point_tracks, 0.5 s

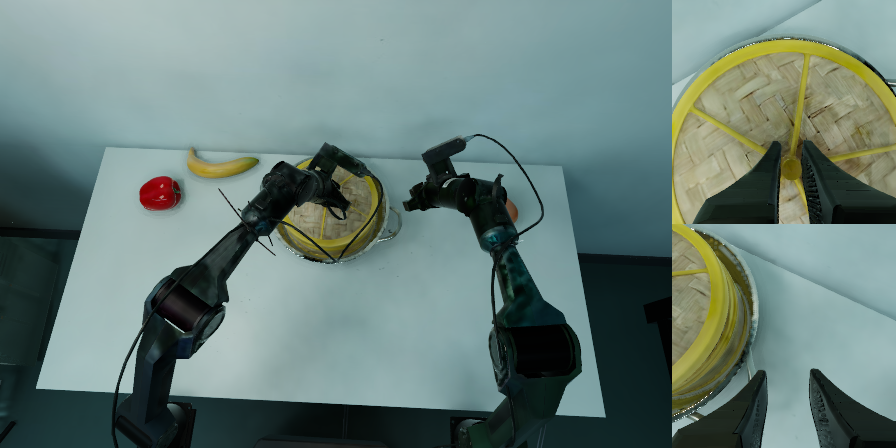R 180 -71 918, -25 -12 96, 89 -41 19, 30. L -15 -73 932, 26 -3 96, 83 52 -21, 13. Camera 982, 0 -38 -92
0: (449.9, 193.1, 0.802)
1: (411.0, 194.9, 0.913)
2: (431.3, 185.7, 0.922)
10: (311.3, 187.1, 0.817)
11: (335.3, 194.1, 0.929)
12: (322.6, 186.2, 0.936)

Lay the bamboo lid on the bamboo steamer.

0: (449.8, 193.2, 0.802)
1: (410.9, 195.0, 0.913)
2: (431.2, 185.8, 0.922)
10: (313.1, 190.9, 0.832)
11: (333.9, 195.0, 0.946)
12: (326.3, 190.4, 0.950)
